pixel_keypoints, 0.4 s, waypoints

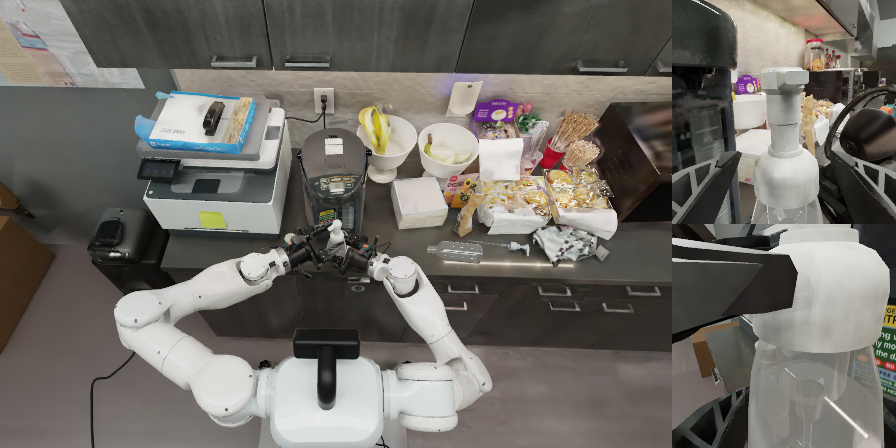R -27 64 1255, -83 -32 45, 53 -69 49, 52. L -3 36 1184, 88 -40 26, 47 73 -49, 62. Camera 1209, -1 -57 -82

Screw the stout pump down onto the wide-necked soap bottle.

R518560488487534507499521494 L470558486507530505491509495
